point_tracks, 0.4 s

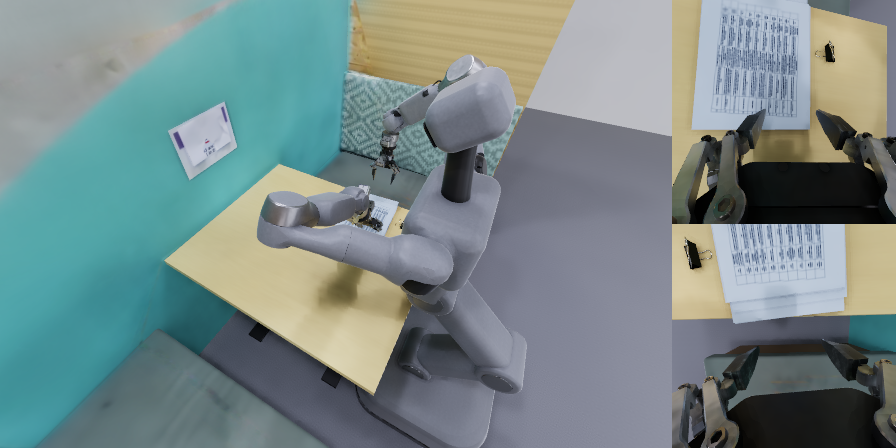R 229 -210 1475, -7 80 59, -91 -29 29, 88. L 142 20 1242, 29 32 90, 91 21 -37, 72. Camera 991, 0 -70 -72
0: (386.4, 158.9, 1.404)
1: (392.8, 184.3, 1.459)
2: (372.0, 178.8, 1.491)
10: (364.2, 219.3, 1.134)
11: (380.8, 231.3, 1.226)
12: (359.9, 226.6, 1.259)

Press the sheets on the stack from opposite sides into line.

0: (386.4, 158.8, 1.404)
1: (392.9, 184.3, 1.459)
2: (372.0, 178.8, 1.491)
10: (355.8, 222.2, 1.116)
11: (373.1, 236.3, 1.207)
12: (348.4, 229.4, 1.242)
